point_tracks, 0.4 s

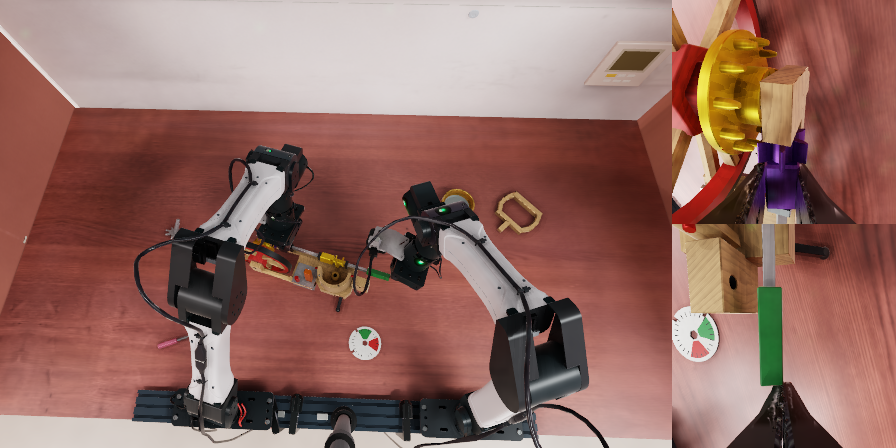R 127 109 857, -30 48 82, 35 -75 57, 0. L -115 44 899, -2 61 80, 33 -75 58, 16. Camera 934, -1 -38 -93
0: (422.9, 251.5, 0.758)
1: (394.5, 279.3, 0.851)
2: (397.0, 271.6, 0.862)
10: (279.5, 209.7, 0.804)
11: (287.9, 237.6, 0.910)
12: (281.3, 250.1, 0.889)

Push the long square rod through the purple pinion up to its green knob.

0: (428.6, 252.7, 0.753)
1: (396.4, 280.3, 0.843)
2: (398.7, 272.6, 0.855)
10: (280.0, 209.9, 0.804)
11: (287.2, 240.5, 0.905)
12: (283.5, 247.5, 0.894)
